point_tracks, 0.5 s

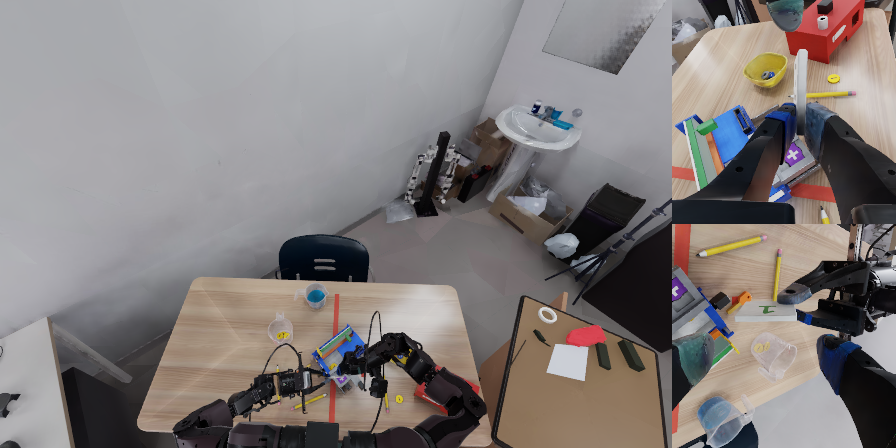R 32 446 933, -67 60 44, -69 -28 -67, 64. L -23 477 959, 95 1 30, 14 87 -47, 5. Camera 1238, 1 -67 -74
0: (375.6, 355.8, 0.880)
1: (355.5, 371.4, 0.961)
2: (337.1, 372.7, 0.905)
10: (290.1, 383.4, 0.923)
11: (329.2, 382.4, 0.953)
12: (328.2, 373.6, 0.965)

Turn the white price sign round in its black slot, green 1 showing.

0: (379.4, 358.8, 0.886)
1: (353.8, 372.1, 0.962)
2: (337.8, 370.3, 0.904)
10: (289.0, 386.0, 0.926)
11: (328.1, 379.5, 0.956)
12: (326.7, 372.5, 0.965)
